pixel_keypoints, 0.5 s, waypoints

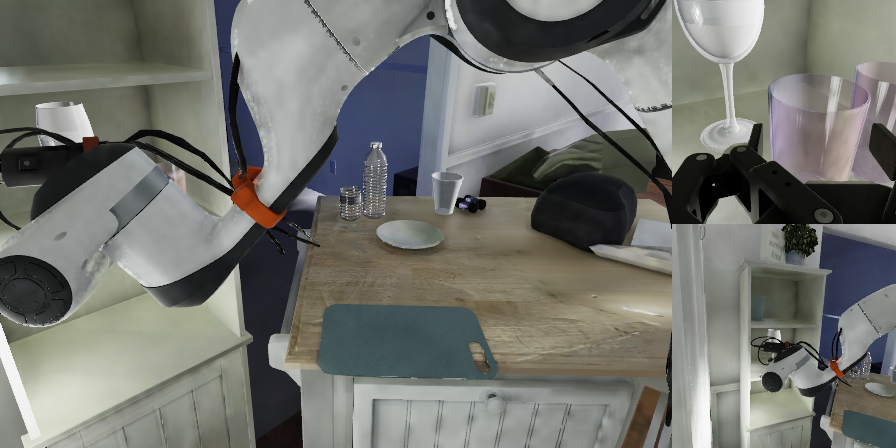R -334 -37 693, -23 -27 93, 97 -10 21, 79. Camera 496, 0 -92 -40

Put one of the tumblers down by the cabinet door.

R265496509263471513304465502
